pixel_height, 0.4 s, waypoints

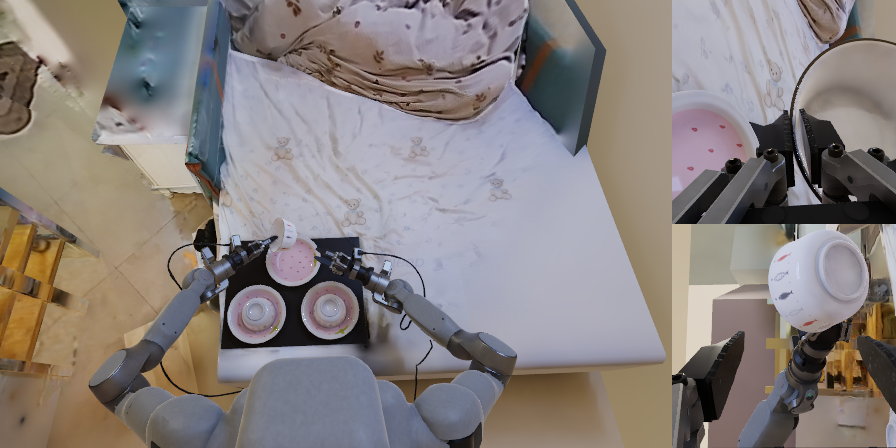R -47 1155 436, -91 -9 39, -10 100 0, 74. L -198 1216 516, 73 29 62, 37 -93 -1, 7. Camera 1367, 1 90 43, 100 -1 0

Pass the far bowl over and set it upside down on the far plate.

R310254217500500501501 L283254168500501455493
